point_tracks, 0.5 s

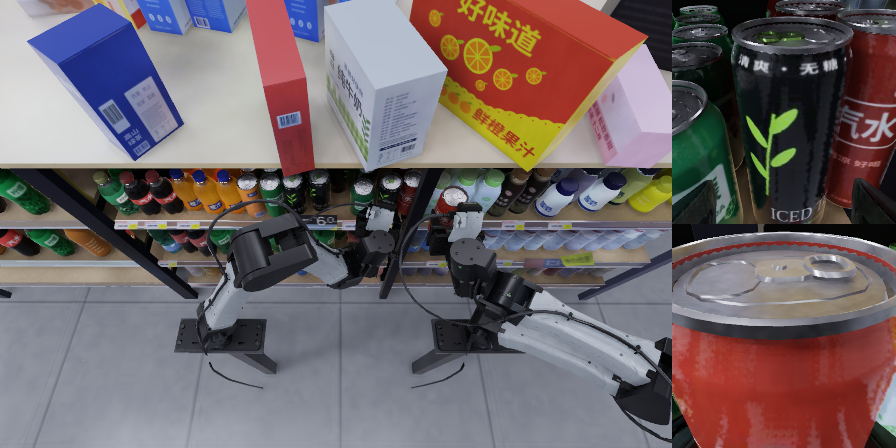R 248 -21 780, -3 -76 65, 100 -4 0, 57. L 121 -37 908, 28 -75 59, 96 24 -15, 64. Camera 869, 0 -47 -88
0: (460.8, 258.9, 0.702)
1: (429.5, 215.3, 0.780)
2: (463.9, 214.1, 0.780)
10: (372.3, 246.1, 0.836)
11: (398.4, 213.5, 0.901)
12: (367.0, 205.9, 0.914)

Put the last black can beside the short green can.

0: (460.7, 258.9, 0.702)
1: (432.7, 215.2, 0.780)
2: (460.6, 214.2, 0.780)
10: (377.8, 230.7, 0.872)
11: (403.7, 202.1, 0.938)
12: (373.9, 193.5, 0.951)
